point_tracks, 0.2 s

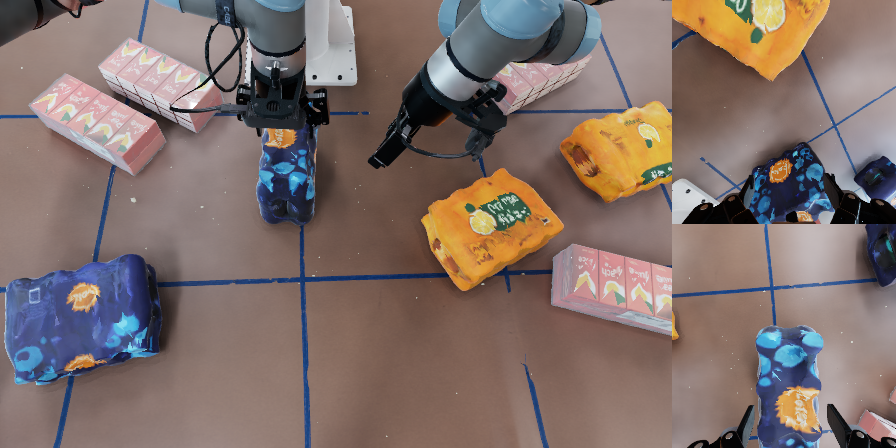R -89 -159 762, -5 42 90, -100 -4 -3, 87. L 78 -127 717, -42 38 82, -44 71 -55, 88. Camera 791, 5 -42 -90
0: (281.2, 85.7, 0.653)
1: (316.2, 135.6, 0.763)
2: (255.6, 132.6, 0.760)
10: (425.3, 103.8, 0.618)
11: (370.2, 168.4, 0.687)
12: (394.5, 128.9, 0.746)

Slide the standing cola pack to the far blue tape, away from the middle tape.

0: (282.8, 95.3, 0.675)
1: (316.0, 142.8, 0.784)
2: (258.1, 139.2, 0.782)
10: (425.2, 103.7, 0.618)
11: (370.1, 168.3, 0.687)
12: (394.5, 128.9, 0.746)
